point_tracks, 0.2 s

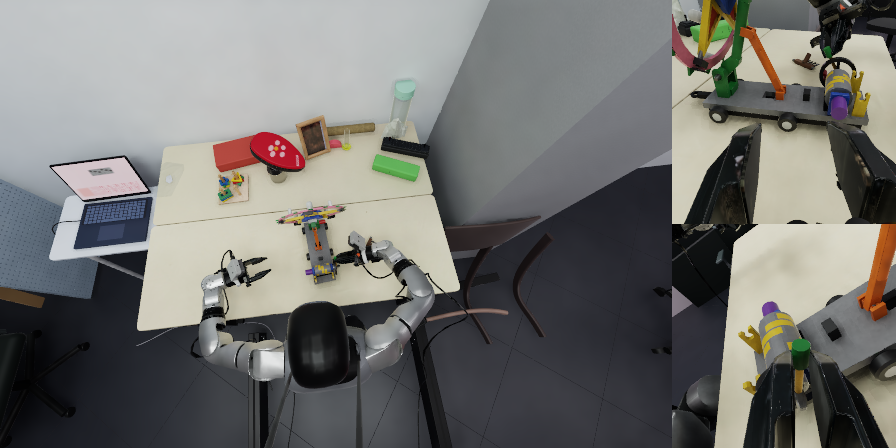R 5 121 931, -95 21 25, 6 -64 77, 9. L -230 135 891, 90 -33 28, 42 84 -35, 38. Camera 994, -2 -38 -93
0: (371.6, 252.9, 0.902)
1: (337.2, 262.4, 0.920)
2: (337.6, 256.1, 0.942)
10: (228.9, 279.1, 0.858)
11: (268.7, 272.9, 0.881)
12: (263.1, 257.3, 0.901)

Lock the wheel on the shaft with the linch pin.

0: (371.8, 253.1, 0.903)
1: (337.4, 265.0, 0.914)
2: (338.1, 254.9, 0.952)
10: (229.0, 279.1, 0.858)
11: (268.8, 273.0, 0.881)
12: (263.1, 257.2, 0.901)
